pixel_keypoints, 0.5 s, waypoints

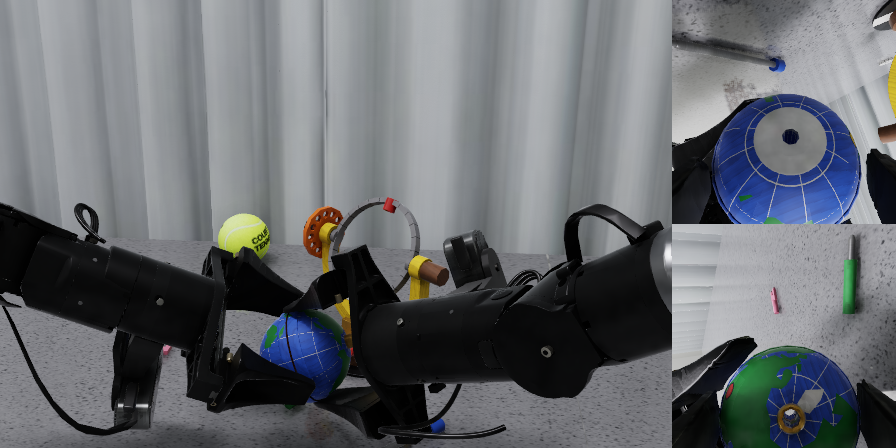R -12 99 634, -65 18 74, 33 94 7, 72. L -31 96 634, 89 34 31, -5 -60 80, 84. Camera 391, 0 -95 -32

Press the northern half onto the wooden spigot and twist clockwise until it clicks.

R602671500478639504500731500 L266596488416604495412752488
